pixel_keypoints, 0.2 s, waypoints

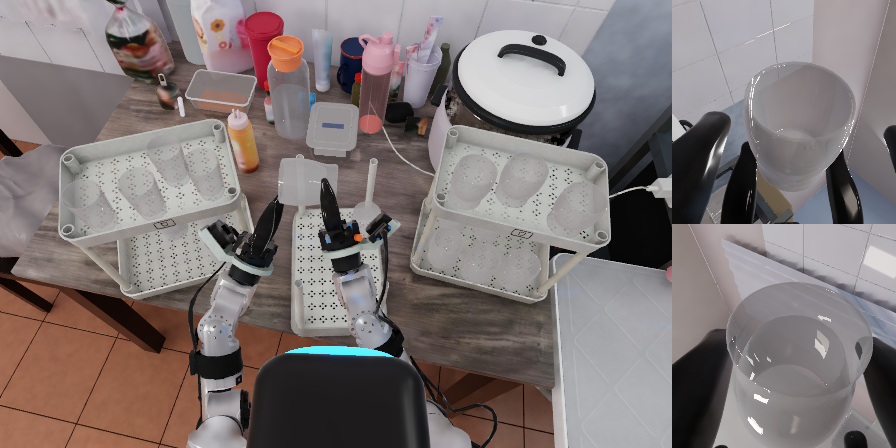R -15 -57 653, -27 -95 -12, 0 -13 99, 60. L -92 -30 656, 42 -89 -18, -2 20 -98, 77. Camera 907, 2 -51 -86

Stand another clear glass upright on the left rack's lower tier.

R511556500490446512491442489 L418550496446453495453443502
